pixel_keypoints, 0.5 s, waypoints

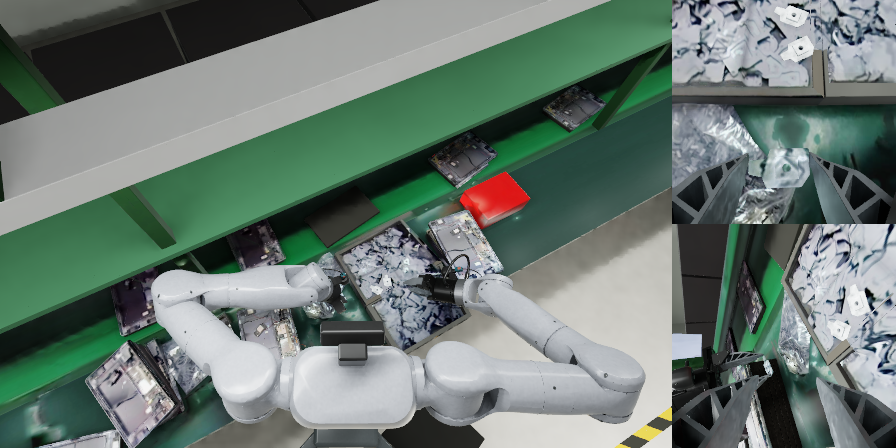R 221 188 1145, -79 1 62, 52 55 65, 38. L 11 228 1207, 35 27 90, 50 76 -42, 41. Camera 1292, -1 -48 -88

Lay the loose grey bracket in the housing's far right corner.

R611598500568585498577600503 L443614464466628469459606466
